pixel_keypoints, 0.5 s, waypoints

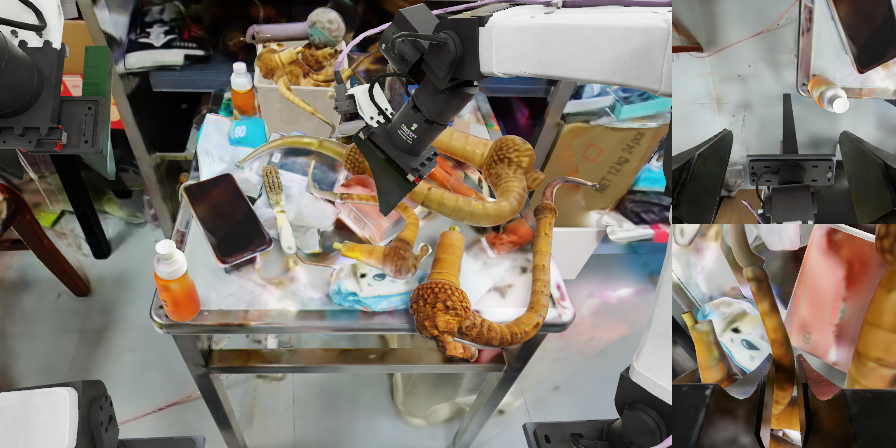R 72 -32 657, -47 57 68, 52 -44 73, 17. L -269 -59 463, -4 20 98, 100 0 4, 86. Camera 556, 3 -67 -74

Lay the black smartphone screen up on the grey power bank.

R598398521543488525550479507 L144331500284412500169410500
